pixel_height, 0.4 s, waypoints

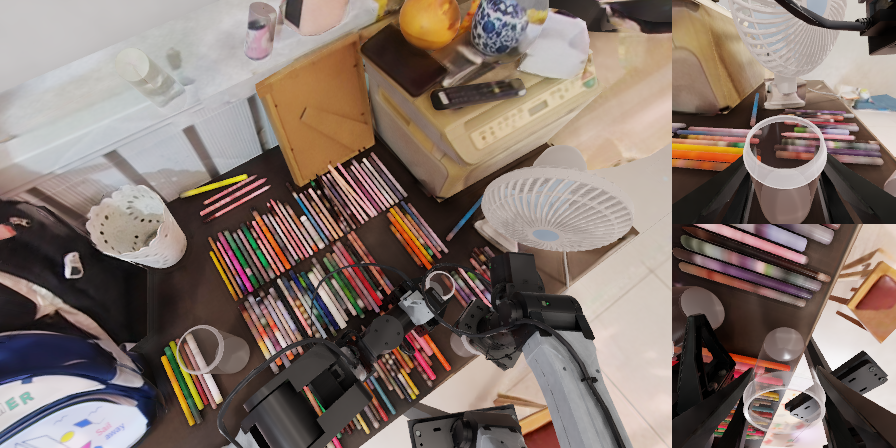R 257 709 59, -1 100 -3, 77 -1 -64, 58. L 205 738 160, 78 11 62, 63 0 -78, 56. Camera 793, 0 93 38, 100 0 0

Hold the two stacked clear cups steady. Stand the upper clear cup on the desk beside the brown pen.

R473337075504500500496 L437288055500500500497
